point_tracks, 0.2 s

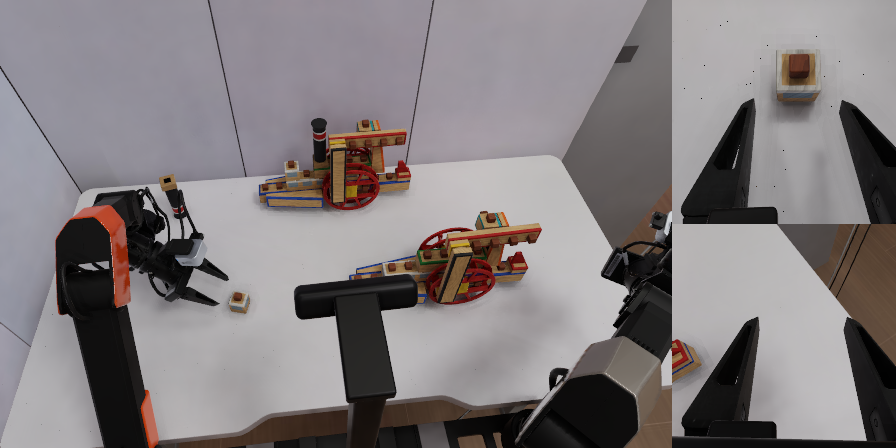R 492 58 760, 39 -25 89, 88 38 -28, 52. L -227 127 895, 76 49 43, -16 78 -60, 52. Camera 830, 0 -62 -78
0: (652.2, 286.6, 0.654)
1: (613.2, 250.6, 0.770)
2: (659.8, 268.1, 0.750)
10: (160.9, 261.6, 0.843)
11: (212.1, 306.5, 0.873)
12: (223.9, 274.2, 0.916)

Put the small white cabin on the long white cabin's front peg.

0: (652.3, 286.5, 0.654)
1: (613.3, 250.6, 0.770)
2: (659.9, 268.1, 0.750)
10: (163.2, 263.3, 0.847)
11: (213.9, 308.4, 0.875)
12: (226.1, 276.2, 0.919)
